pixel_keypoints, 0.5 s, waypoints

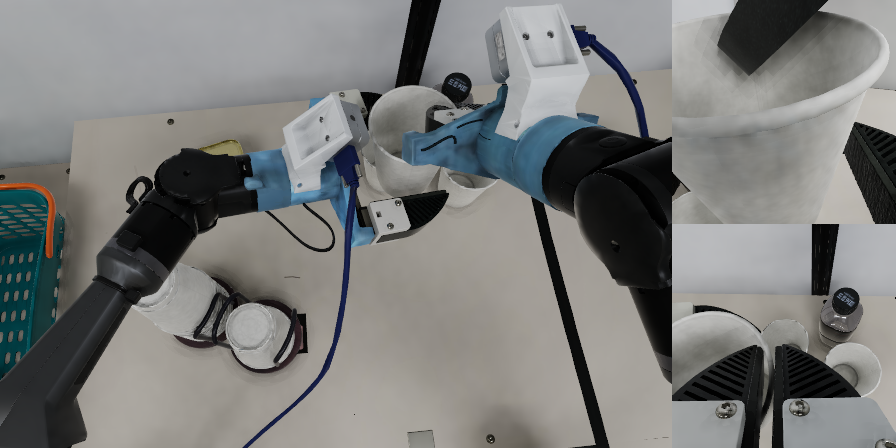R 113 -107 463, -25 -40 88, 97 -15 20, 7. L 90 -73 510, 94 -18 30, 28 91 -32, 95. Camera 720, -1 -32 -95

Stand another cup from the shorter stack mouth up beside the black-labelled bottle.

R684385499603341500622338498 L453434484577482483542340488
